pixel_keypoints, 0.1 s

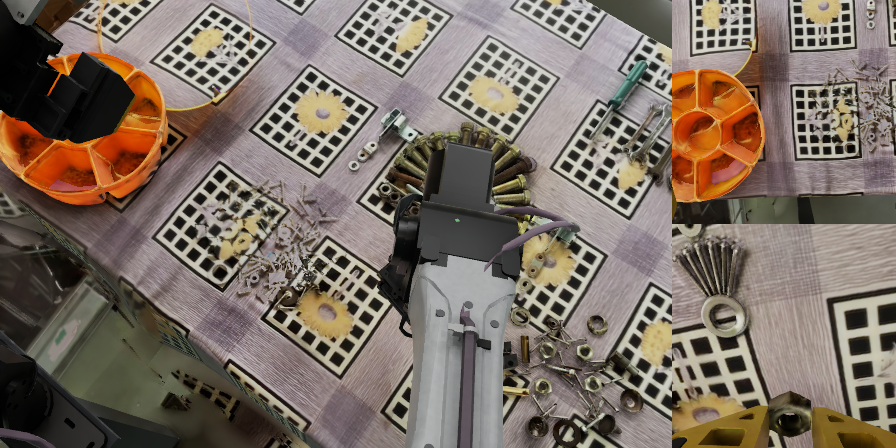R 91 88 682, 1 29 96, 64 73 -23, 16. L -216 -128 523, 29 -2 96, 78 59 -22, 94. Camera 749, 0 -37 -93

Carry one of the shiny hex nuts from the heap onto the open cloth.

R568581514548600510567633512 L124205500286323500192212500
